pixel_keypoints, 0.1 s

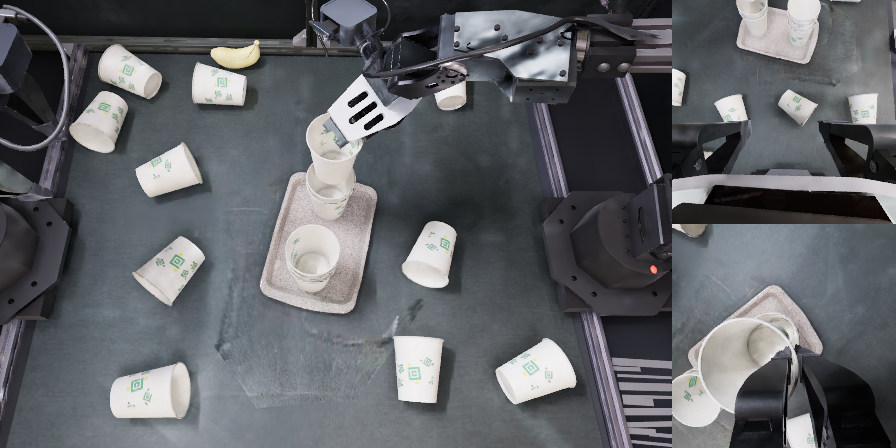R 19 -126 620, -40 13 91, 71 -58 40, 1. L -297 -64 485, 44 35 83, 4 91 -40, 63. Camera 711, 5 -40 -92

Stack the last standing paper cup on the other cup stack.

R561311512509367511519358508 L108308500206461500222357500
